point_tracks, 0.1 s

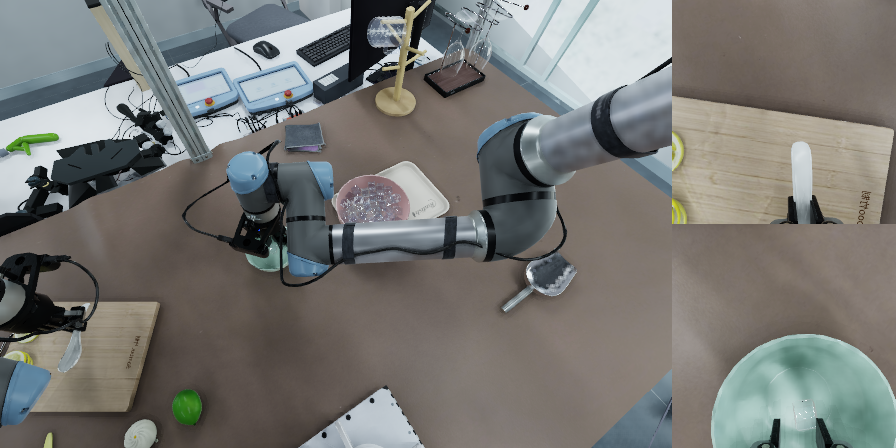R -163 54 836, -1 49 87, -96 -25 13, 33. L -564 223 678, 0 49 87, 99 -14 7, 14. Camera 799, 0 -49 -87
0: (266.9, 221.7, 0.732)
1: (284.6, 246.5, 0.833)
2: (266.1, 241.4, 0.840)
10: (29.7, 313.1, 0.574)
11: (85.3, 325.1, 0.679)
12: (68.8, 327.6, 0.677)

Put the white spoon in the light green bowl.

0: (266.9, 221.7, 0.730)
1: (284.7, 246.6, 0.831)
2: (266.1, 241.5, 0.838)
10: (31.3, 312.1, 0.573)
11: (83.3, 324.6, 0.679)
12: (73.7, 326.1, 0.678)
